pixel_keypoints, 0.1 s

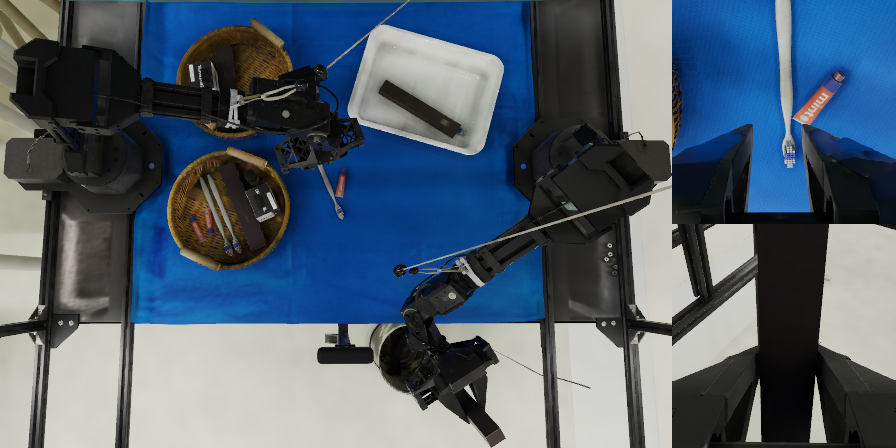R 229 314 782, 49 86 15, -86 51 -9, 26. L -32 -123 875, -2 12 99, 94 -34 6, 25. Camera 958, 1 -12 -99

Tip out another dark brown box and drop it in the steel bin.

R602685506640767503629777506 L487391537500409532476423532
